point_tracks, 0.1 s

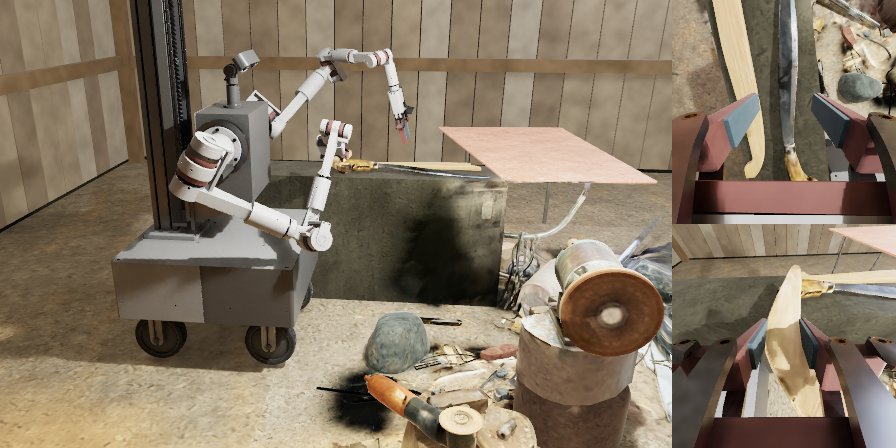R 2 -230 2118, 12 21 97, 99 6 -13, 34. L 266 -323 2245, 26 91 33, -27 40 -88, 59. Camera 1114, 0 -94 -34
0: (332.3, 148.5, 2.002)
1: (329.0, 159.5, 2.122)
2: (344.0, 160.1, 2.115)
10: (398.9, 108.2, 2.205)
11: (404.3, 141.8, 2.210)
12: (407.6, 136.1, 2.280)

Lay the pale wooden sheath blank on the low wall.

0: (325.8, 145.8, 2.055)
1: (325.3, 156.9, 2.172)
2: (330.8, 157.0, 2.171)
10: (398.9, 108.2, 2.205)
11: (404.3, 141.8, 2.210)
12: (407.7, 136.1, 2.280)
